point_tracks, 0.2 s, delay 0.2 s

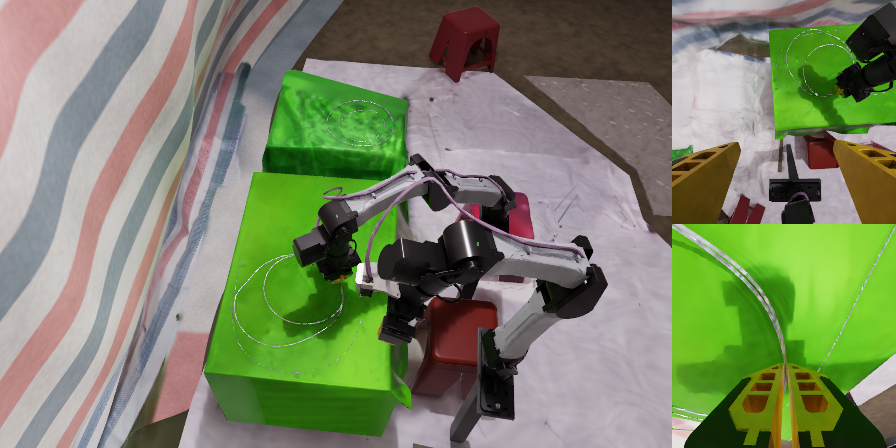R 5 136 1352, 2 60 80, 93 -31 21, 4. L 94 157 998, -44 47 77, 15 -80 58, 94. Camera 1192, 0 -61 -80
0: (337.2, 251.3, 1.256)
1: (333.8, 279.3, 1.350)
2: (342.4, 276.2, 1.355)
10: (422.7, 283.7, 0.906)
11: (389.1, 281.6, 1.031)
12: (383.4, 336.4, 0.965)

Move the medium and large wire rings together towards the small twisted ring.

0: (337.4, 249.9, 1.254)
1: (334.2, 278.0, 1.347)
2: (341.5, 275.4, 1.352)
10: (422.7, 283.7, 0.906)
11: (389.1, 281.6, 1.030)
12: (383.4, 336.4, 0.965)
